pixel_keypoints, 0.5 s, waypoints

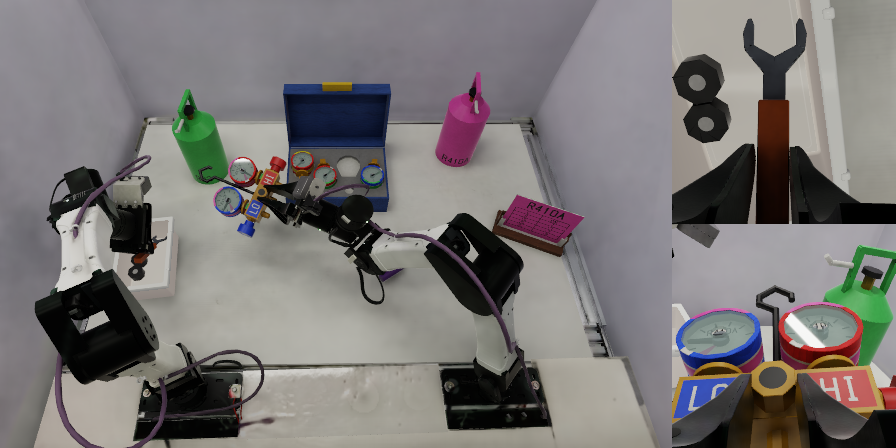R -139 -60 868, -91 -42 -6, 39 -89 23, 22. L -414 49 931, 5 11 99, 100 2 -6, 16. Camera 939, 0 -52 -85

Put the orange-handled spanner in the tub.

R485493500430461503434449498 L290546556320550550312550548
